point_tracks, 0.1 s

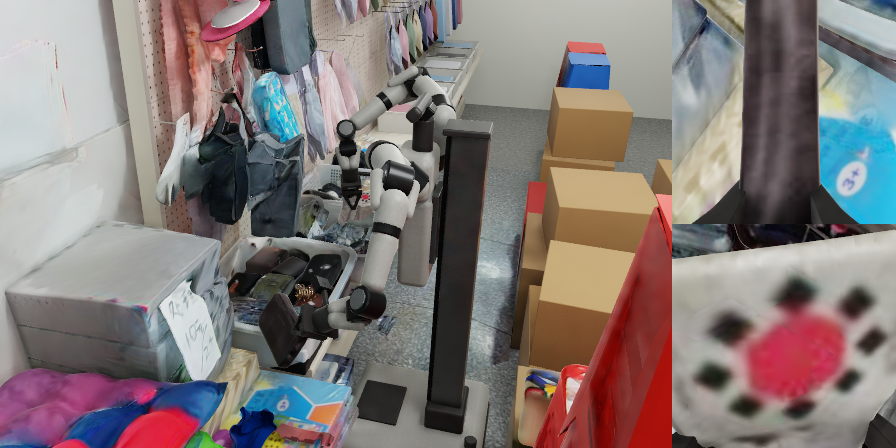R 57 -71 2190, 9 88 47, 5 47 -88, 51. L -91 257 1540, -64 37 68, 77 29 57, 21. Camera 1750, 0 -90 -43
0: (349.9, 171.1, 2.133)
1: (351.9, 198.8, 2.221)
2: (353.4, 208.0, 2.158)
10: (329.7, 317.4, 1.459)
11: (305.1, 332.6, 1.552)
12: (291.2, 329.2, 1.528)

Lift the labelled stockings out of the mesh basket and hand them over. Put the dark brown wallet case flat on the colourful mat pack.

0: (347.7, 172.4, 2.106)
1: (349.0, 201.2, 2.190)
2: (352.3, 209.1, 2.133)
10: (334.5, 325.5, 1.447)
11: (308.4, 341.2, 1.537)
12: (297.0, 338.9, 1.518)
